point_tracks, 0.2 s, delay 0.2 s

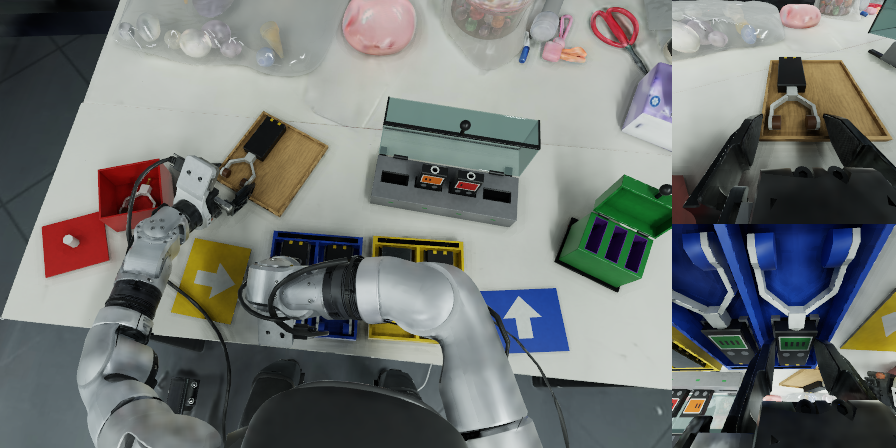R -69 80 679, 3 5 100, -99 -10 3, 40. L -174 -79 745, 46 -58 67, 86 49 -17, 67. Camera 692, 0 -35 -94
0: (279.0, 282.0, 0.559)
1: (310.2, 277.9, 0.678)
2: (271.8, 273.8, 0.680)
10: (184.2, 217.8, 0.665)
11: (254.6, 189.5, 0.738)
12: (212.6, 165.3, 0.753)

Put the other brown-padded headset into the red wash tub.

0: (279.2, 284.2, 0.561)
1: (306.7, 279.1, 0.680)
2: (275.2, 276.1, 0.681)
10: (184.3, 217.8, 0.665)
11: (255.0, 189.8, 0.738)
12: (212.5, 165.3, 0.753)
